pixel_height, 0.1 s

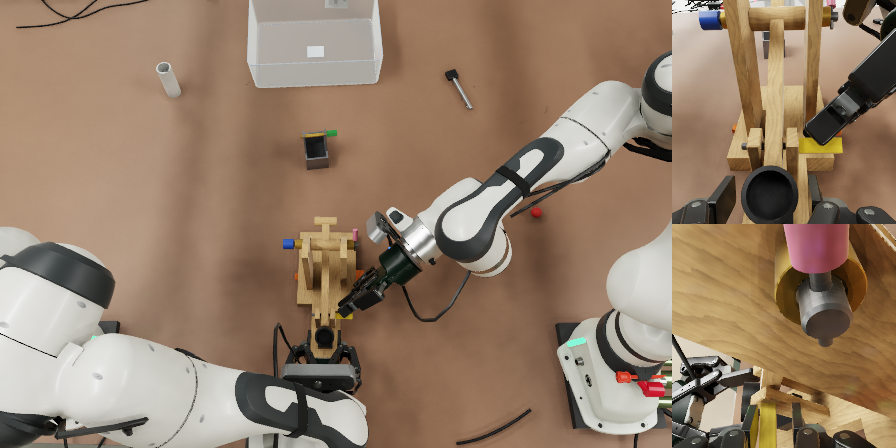R 7 1065 313, -76 43 -50, 2 77 63, 28. L -34 1072 257, 2 50 87, 100 -1 -2, 54. Camera 1154, -1 91 42, 100 1 0

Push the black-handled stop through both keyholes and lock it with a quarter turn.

R347310091499499500501 L324336083500500500499
